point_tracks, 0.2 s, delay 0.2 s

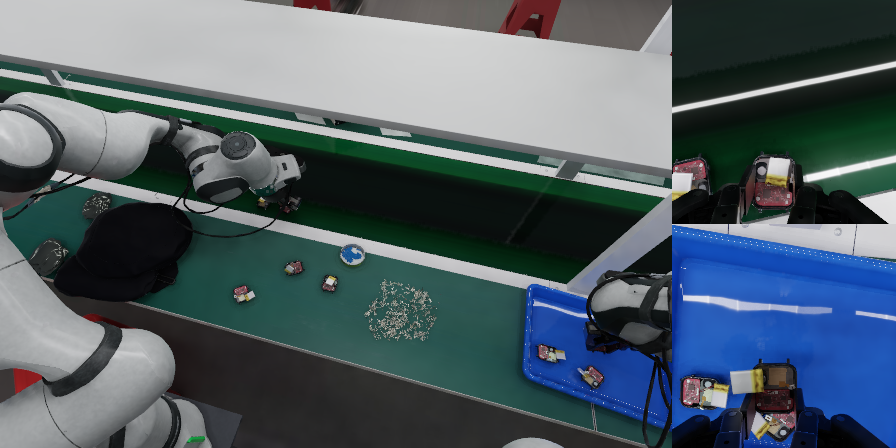R 575 267 795, 2 58 81, 98 13 -12, 36. L -143 -57 1068, 17 29 94, 88 38 -27, 36. Camera 869, 0 -58 -81
0: (635.4, 327.1, 0.698)
1: (586.3, 344.2, 0.799)
2: (613.6, 348.6, 0.792)
10: (273.8, 189.0, 0.955)
11: (295.3, 208.0, 1.061)
12: (279.2, 201.1, 1.076)

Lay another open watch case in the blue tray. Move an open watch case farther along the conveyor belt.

0: (633.7, 329.7, 0.726)
1: (593.6, 347.4, 0.825)
2: (602.9, 348.9, 0.823)
10: (276.9, 188.6, 0.972)
11: (292.8, 205.3, 1.083)
12: (287.0, 202.7, 1.088)
